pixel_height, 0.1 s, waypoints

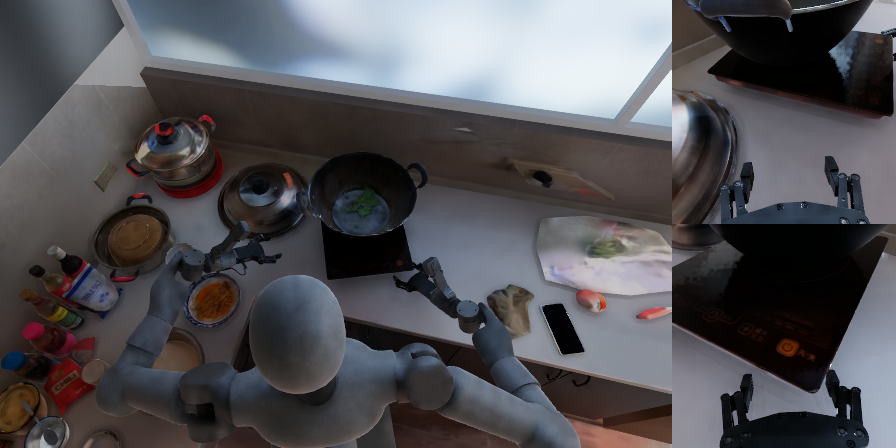R 197 1199 557, -57 39 72, 78 -1 62, 70. L -236 1122 615, 77 43 47, 52 0 -85, 69. Camera 1235, -2 85 53, 100 3 0

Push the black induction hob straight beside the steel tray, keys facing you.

R399277040500496502500 L272247113501499499501
